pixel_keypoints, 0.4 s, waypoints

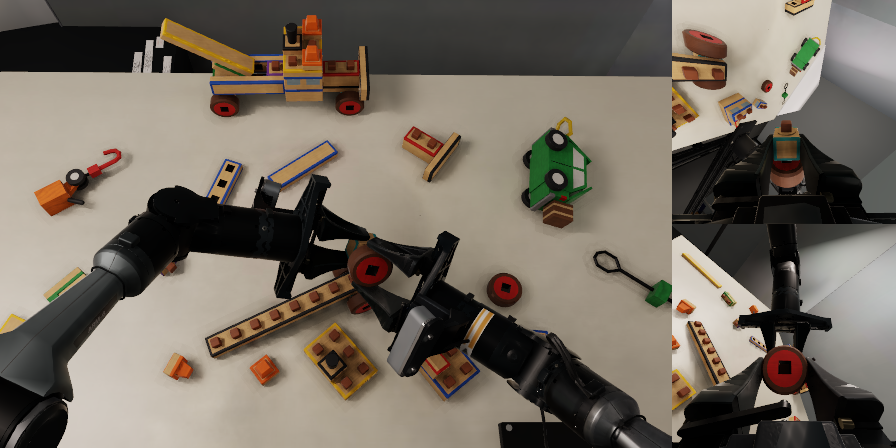R 43 50 681, -79 -48 39, 30 -85 -43, 51. L 21 27 710, 91 14 39, 31 -84 -44, 31. Camera 865, 1 -43 -90

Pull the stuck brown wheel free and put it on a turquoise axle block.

R623645506529594505545533513 L425517495524517499514555491
